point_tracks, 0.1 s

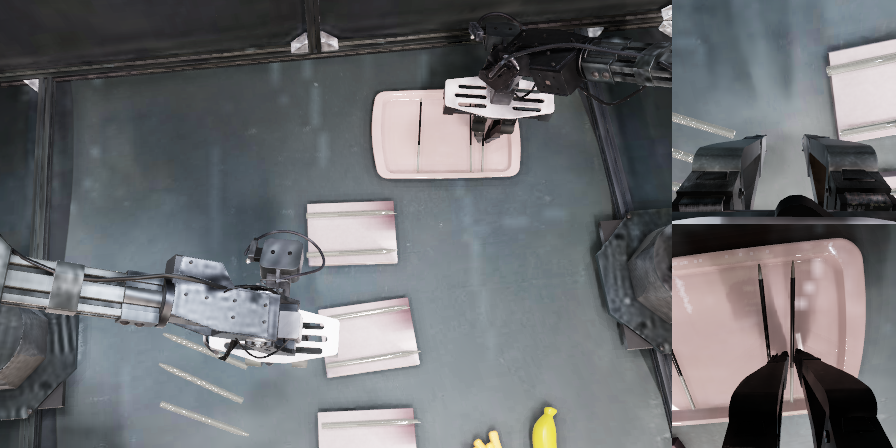R 227 -134 1017, 1 32 95, 100 9 -4, 2. L -70 168 872, 2 32 95, 100 5 -3, 28. Camera 937, -1 -32 -95
0: (502.3, 96.3, 0.904)
1: (477.2, 135.4, 1.018)
2: (491.7, 136.6, 1.017)
10: (272.9, 337.6, 0.759)
11: (300.7, 353.4, 0.872)
12: (264.4, 351.5, 0.873)

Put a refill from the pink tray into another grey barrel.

0: (502.3, 96.2, 0.904)
1: (477.9, 135.5, 1.018)
2: (491.0, 136.5, 1.017)
10: (255.8, 334.2, 0.758)
11: (286.0, 346.5, 0.873)
12: (249.3, 352.1, 0.871)
